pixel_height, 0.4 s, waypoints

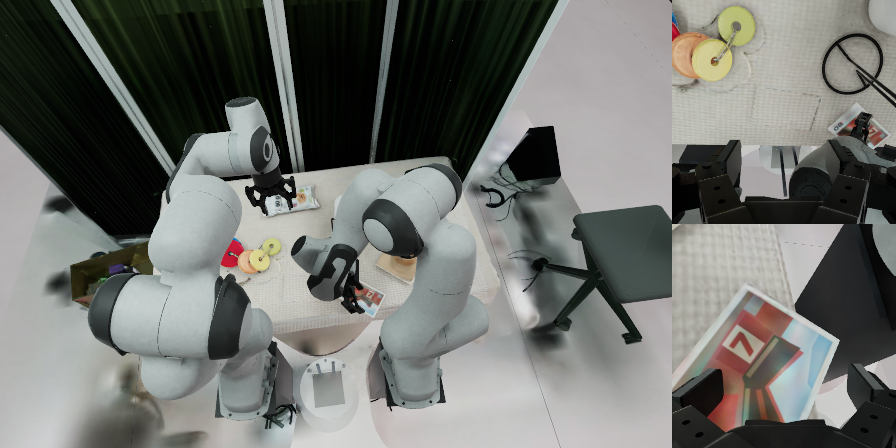R 83 1166 388, 60 77 -24, -4 -26 -96, 85. L -171 861 559, 13 97 -22, 97 -8 21, 59. Camera 1188, 0 86 51, 100 0 0

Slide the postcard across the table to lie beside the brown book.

R382299022500499504500 L291207316495469502501
